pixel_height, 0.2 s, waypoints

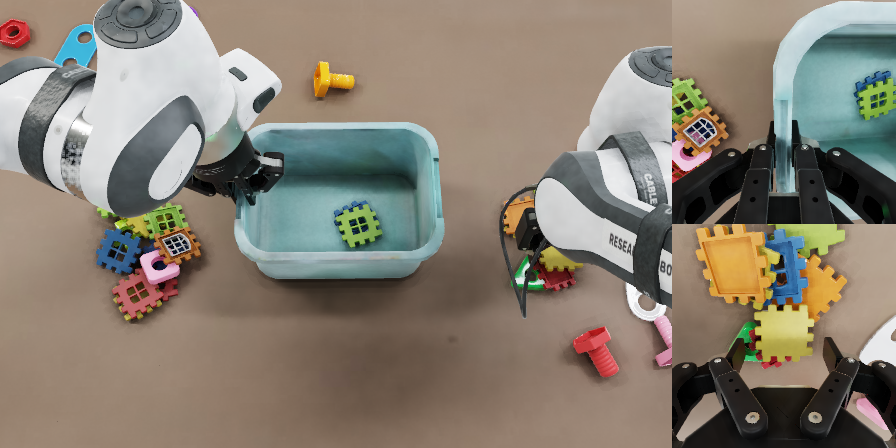R 307 826 289, 1 98 -20, 100 -1 1, 78. L -110 755 346, 12 99 1, 99 -12 1, 14. Camera 856, 1 93 38, 100 -1 0

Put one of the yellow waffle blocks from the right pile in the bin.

R563258030500500500480 L245196101500500500486
